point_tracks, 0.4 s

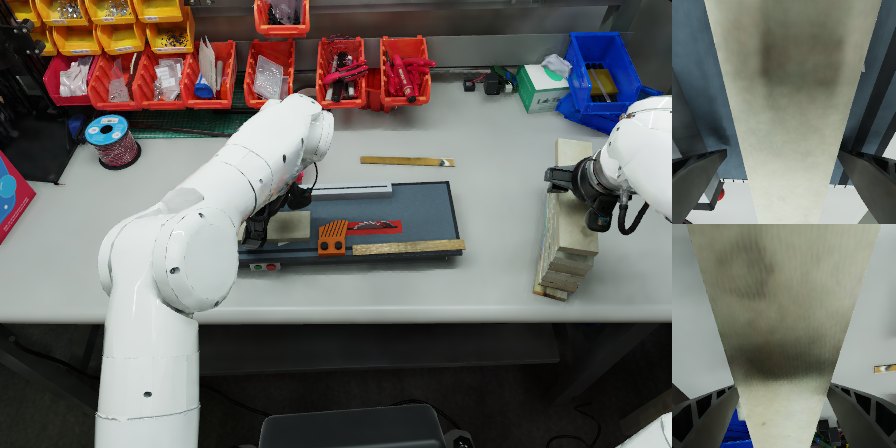R 415 -60 897, 13 14 98, -98 -16 15, 61. L -172 1 994, -38 50 78, 3 85 -53, 80. Camera 874, -4 -57 -82
0: (603.1, 172.8, 0.779)
1: (601.5, 192.6, 0.891)
2: (552.4, 185.7, 0.903)
10: (262.9, 190.1, 0.900)
11: (244.2, 247.6, 0.967)
12: (247.7, 203.0, 1.020)

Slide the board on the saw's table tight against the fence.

0: (604.3, 183.2, 0.796)
1: (593.9, 201.5, 0.909)
2: (569.8, 196.7, 0.917)
10: (262.9, 193.5, 0.883)
11: (245.7, 241.5, 0.971)
12: (247.2, 191.2, 1.004)
